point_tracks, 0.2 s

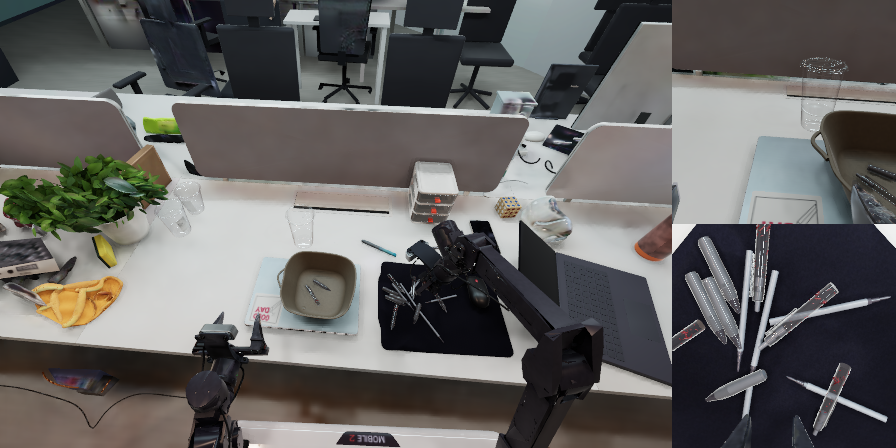R 257 168 847, -14 48 86, 80 -46 39, 21. L -229 225 721, 4 -73 69, 100 -2 -7, 86. Camera 859, 1 -66 -75
0: (447.8, 269.0, 0.743)
1: (423.0, 288.2, 0.839)
2: (432.9, 280.3, 0.855)
10: (224.8, 372.4, 0.639)
11: (261.4, 318.9, 0.718)
12: (217.8, 318.6, 0.725)

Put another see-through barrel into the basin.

0: (465.8, 276.3, 0.760)
1: (440.0, 295.3, 0.855)
2: (449.8, 287.9, 0.870)
10: (224.8, 372.3, 0.639)
11: (261.4, 318.9, 0.717)
12: (217.8, 318.6, 0.725)
